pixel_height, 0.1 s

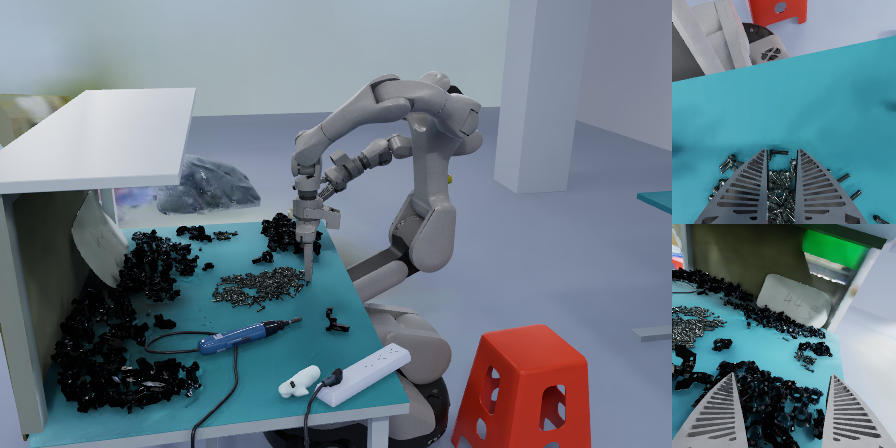R -118 656 2084, -85 41 -34, -47 -28 84, 119. L -81 770 1678, -1 100 -1, -2 -1 -100, 37. Camera 810, 0 34 94, 100 0 0

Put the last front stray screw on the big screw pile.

L310273039501512499502
